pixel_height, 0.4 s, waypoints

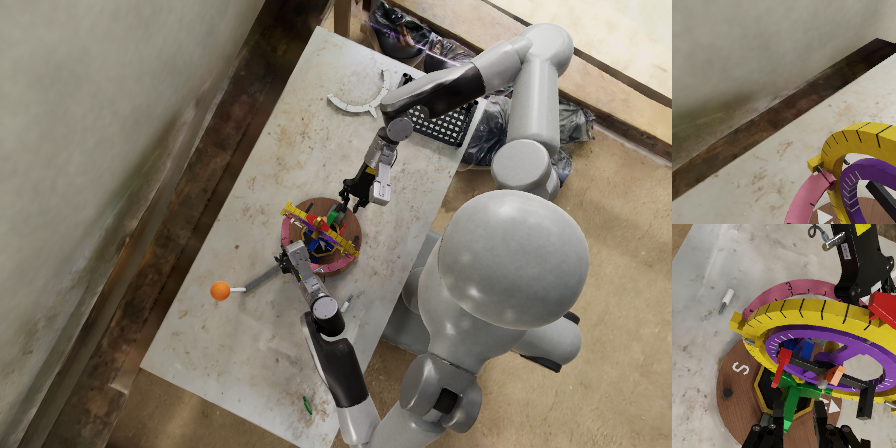R 37 1158 203, -39 66 -64, -92 -32 24, 23. L -127 1214 98, -43 60 68, 88 10 47, 20. Camera 1434, 0 99 13, 100 0 0

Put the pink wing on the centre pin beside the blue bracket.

R351205276500500500499 L287247219503500499480
